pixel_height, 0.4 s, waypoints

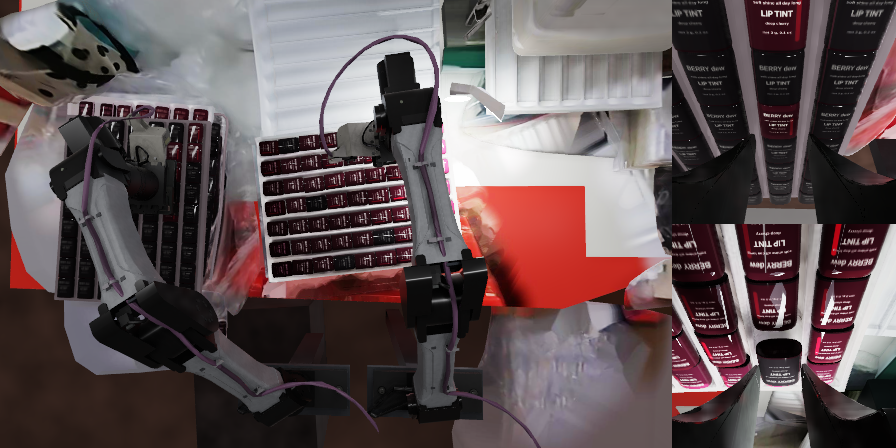R 101 802 180, 1 100 2, -13 -2 99, 30. L -388 797 62, -2 100 2, 100 2 -4, 38. Camera 939, -6 100 4, 100 6 0

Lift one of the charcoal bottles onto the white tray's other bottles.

R412170183511500502496 L165208142500500500499
